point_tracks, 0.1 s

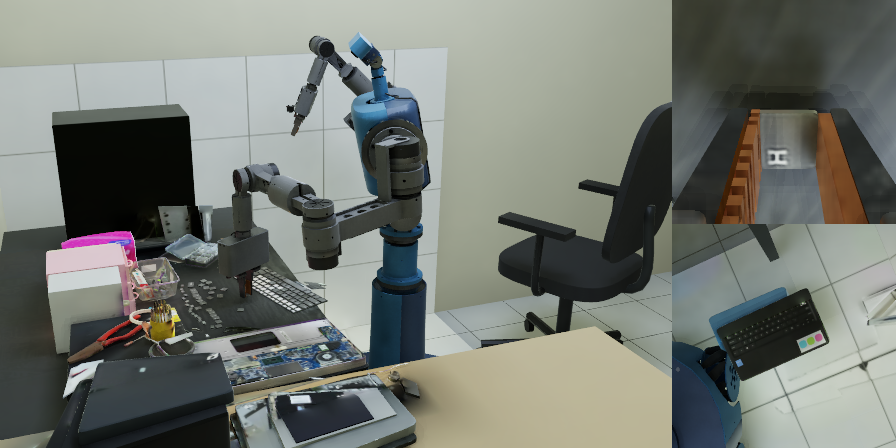R -139 -319 2507, -36 90 25, 5 -25 97, 68. L -227 169 1849, 0 94 35, 65 -27 71, 13. Base. Camera 819, 0 -94 -34
0: (307.6, 97.5, 2.476)
1: (293.8, 132.3, 2.464)
2: (296.5, 128.9, 2.549)
10: (243.8, 247.0, 1.807)
11: (250.8, 289.0, 1.861)
12: (241.0, 293.4, 1.837)
base: (0.000, 0.000, 0.000)

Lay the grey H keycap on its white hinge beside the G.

0: (307.5, 97.5, 2.476)
1: (293.8, 132.3, 2.464)
2: (296.4, 128.9, 2.549)
10: (247.7, 245.9, 1.813)
11: (253.9, 288.2, 1.865)
12: (245.3, 291.8, 1.845)
